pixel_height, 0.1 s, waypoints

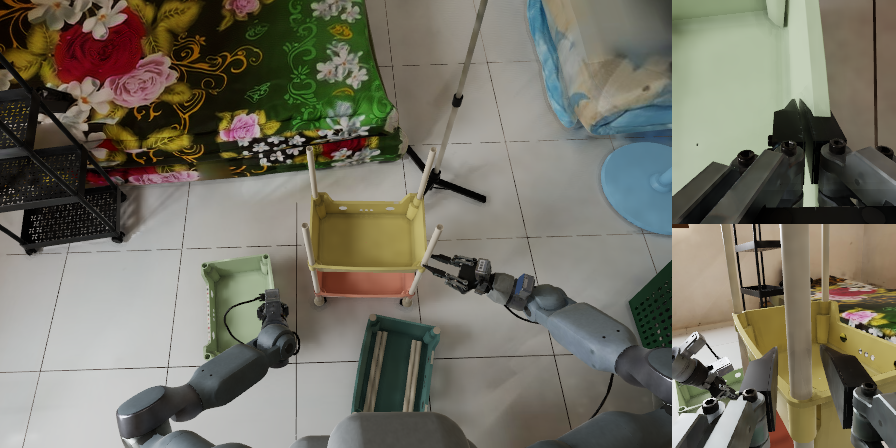R 211 1114 413, -92 0 38, 38 0 92, 29. L -233 1440 412, -19 77 61, 98 13 15, 3. Camera 1532, -2 91 42, 100 2 0

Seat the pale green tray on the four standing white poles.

R429261418500500500501 L271295119503501499497
